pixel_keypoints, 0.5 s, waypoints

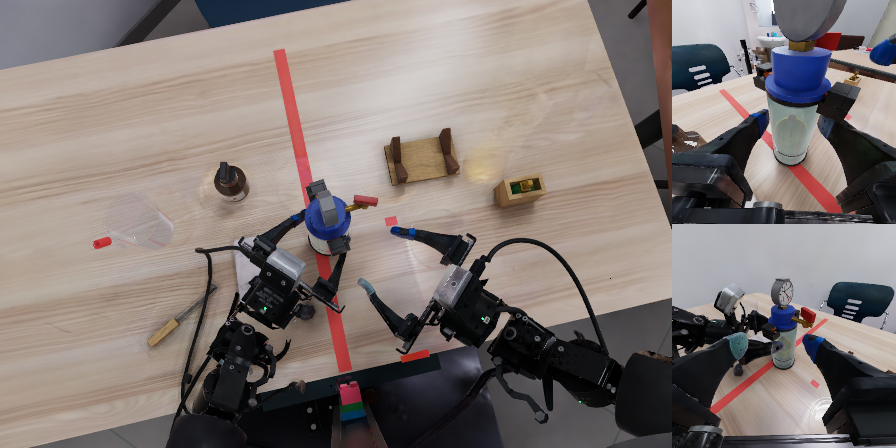R 54 40 631, -83 -53 17, 55 -82 18, 69. L -14 4 703, 56 -79 25, 83 55 -11, 60. Camera 779, 1 -21 -98

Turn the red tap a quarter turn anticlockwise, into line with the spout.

R615602495510567497552476497 L439611500502515504478492497
